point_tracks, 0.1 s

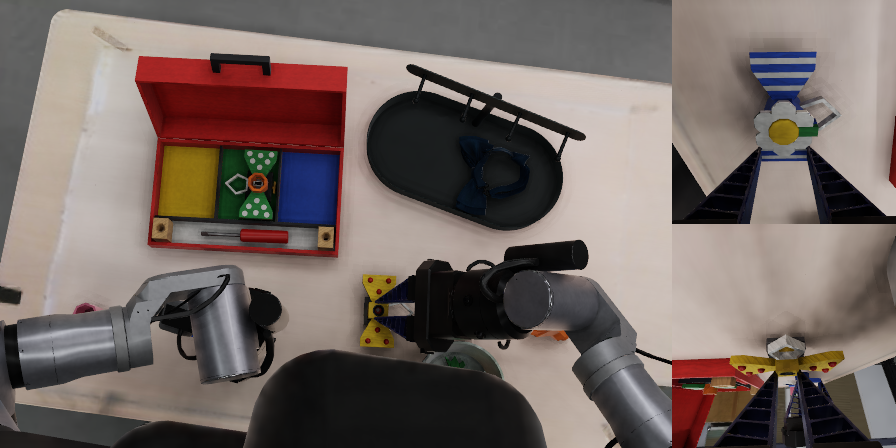R 65 121 1176, -63 11 77, -5 98 -18, 22. L -112 162 1183, 0 18 98, 28 -95 18, 48. Camera 1222, 0 -18 -98
0: (444.5, 307.7, 1.083)
1: (383.1, 295.5, 1.180)
2: (381.9, 325.4, 1.172)
10: (247.9, 334.1, 1.065)
11: (263.6, 315.5, 1.189)
12: (249.6, 361.9, 1.177)

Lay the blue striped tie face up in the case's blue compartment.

0: (444.4, 307.8, 1.083)
1: (383.2, 291.0, 1.181)
2: (381.6, 330.0, 1.171)
10: (248.0, 334.0, 1.065)
11: (259.0, 330.9, 1.185)
12: (254.3, 346.3, 1.181)
